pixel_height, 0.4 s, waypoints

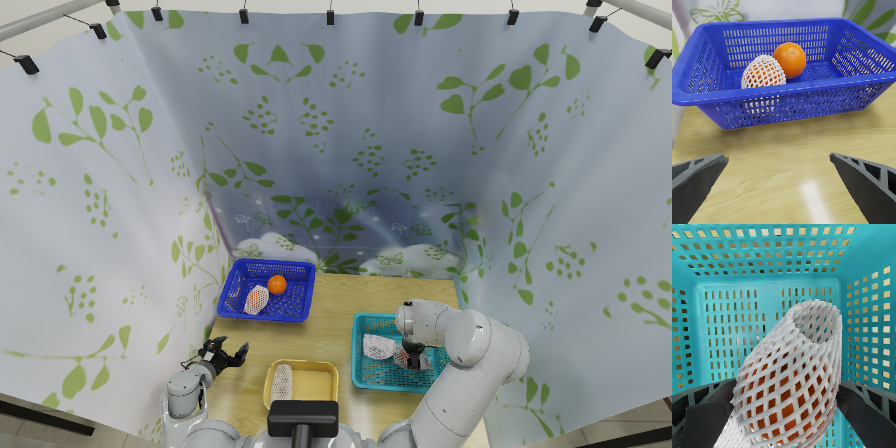R 243 1064 368, 12 99 -6, -13 -4 -99, 73. L -368 1051 409, 23 58 78, 96 -1 -28, 79. Camera 1170, -1 74 68, 100 1 0

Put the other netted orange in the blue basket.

R397340168503492502459
